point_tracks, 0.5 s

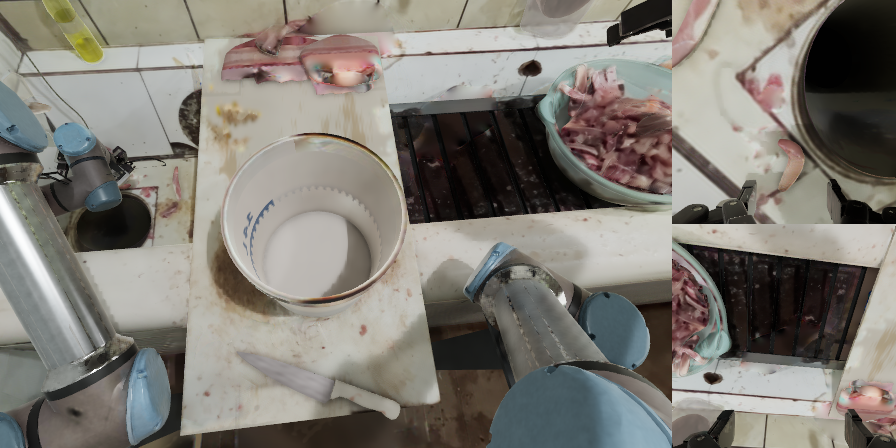R 416 -263 492, -13 -11 98, -98 17 -11, 87. L -679 -149 1082, -32 13 94, -57 77 -30, 60. Camera 758, 5 -38 -92
0: (748.3, -14.7, 0.374)
1: (671.3, 28.9, 0.498)
2: (602.8, 37.7, 0.486)
10: (100.2, 163.6, 0.969)
11: (102.4, 184.7, 1.070)
12: (122.1, 165.5, 1.094)

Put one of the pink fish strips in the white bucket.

10: (100.4, 164.5, 0.994)
11: (103.3, 185.5, 1.096)
12: (121.9, 166.4, 1.119)
